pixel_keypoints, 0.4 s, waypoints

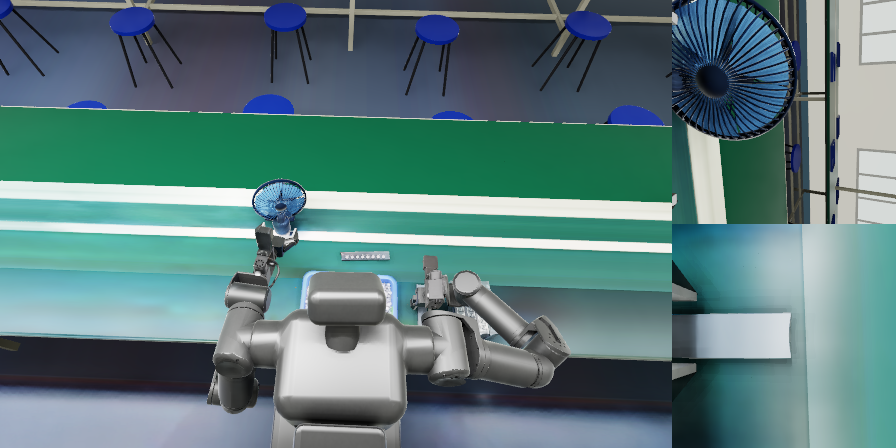R 305 291 1310, -1 48 88, 100 7 -3, 47. L -190 3 1286, 19 -70 69, 98 17 -10, 107. Camera 1306, 1 -49 -87

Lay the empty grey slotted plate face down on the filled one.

R593608501582622501588623502
